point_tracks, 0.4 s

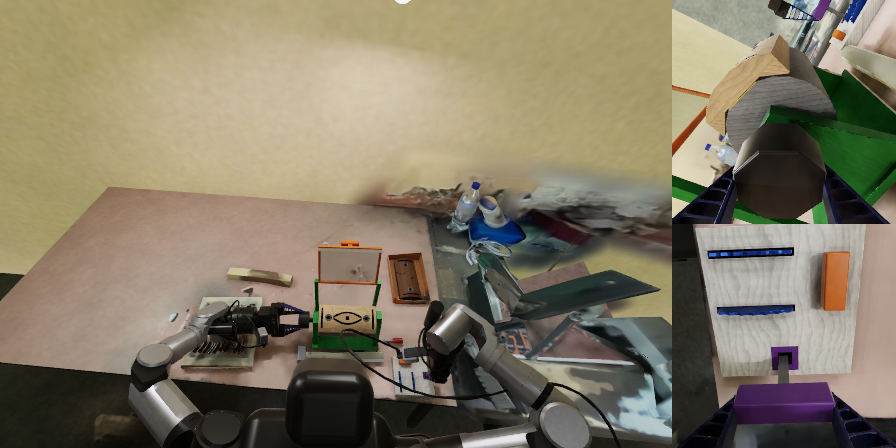R 297 451 961, -3 71 70, 4 -70 71, 60. L -112 323 1040, 100 2 0, -2 95 33, 54. Camera 1077, 3 -70 -71
0: (441.9, 353.1, 0.876)
1: (433.8, 382.8, 0.932)
2: (429.1, 356.2, 0.989)
10: (267.3, 319.2, 1.040)
11: (303.0, 329.1, 1.053)
12: (302.8, 310.5, 1.028)

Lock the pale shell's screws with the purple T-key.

0: (442.7, 350.4, 0.865)
1: (433.9, 377.3, 0.928)
2: (430.1, 355.9, 0.973)
10: (267.2, 319.1, 1.040)
11: (303.0, 326.1, 1.049)
12: (302.8, 313.7, 1.032)
